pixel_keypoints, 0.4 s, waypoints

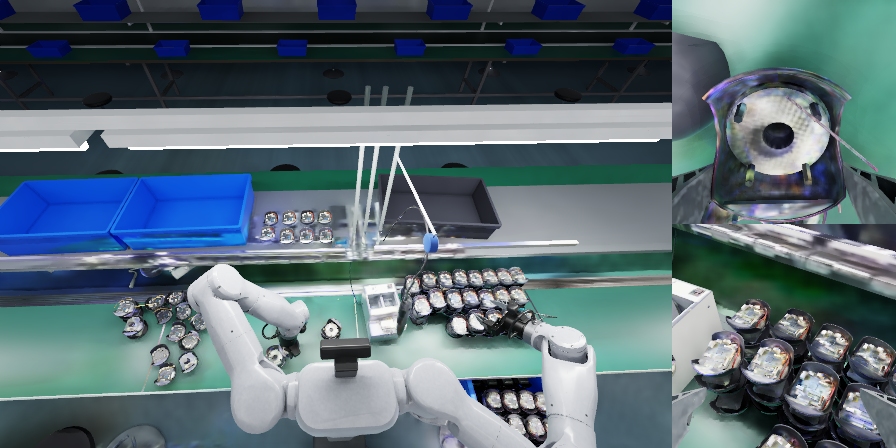R 513 291 972, -42 -19 89, 85 -43 31, 82. L -205 501 1117, -22 74 64, 60 62 -51, 66. Camera 1226, 1 -63 -77

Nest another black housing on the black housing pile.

L467639476467675480457652476
